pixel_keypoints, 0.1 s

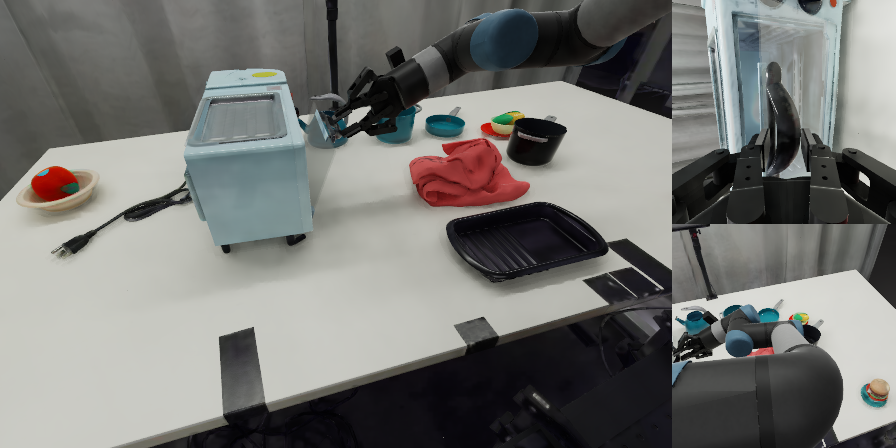R 20 -195 629, -86 48 15, 46 63 62, 29. Camera 416, -4 -78 -63

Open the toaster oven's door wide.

R570296502503314478523373518
